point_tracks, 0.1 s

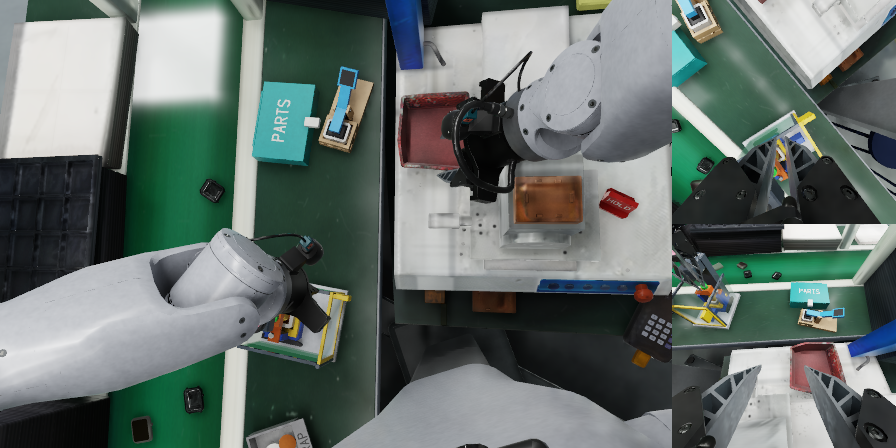R 142 -89 678, -38 6 92, 11 -99 11, 49. L -47 91 740, 25 9 96, 71 66 -24, 9. Camera 829, -21 -13 -97
0: (508.6, 135.1, 0.568)
1: (442.6, 181.2, 0.674)
2: (447.4, 129.6, 0.682)
10: (272.3, 290.8, 0.624)
11: (310.4, 295.0, 0.736)
12: (296.0, 280.9, 0.743)

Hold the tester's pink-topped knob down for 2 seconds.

0: (508.6, 135.1, 0.568)
1: (442.6, 181.4, 0.674)
2: (447.4, 129.2, 0.682)
10: (235.4, 290.3, 0.617)
11: (287.4, 292.7, 0.725)
12: (280.9, 276.7, 0.730)
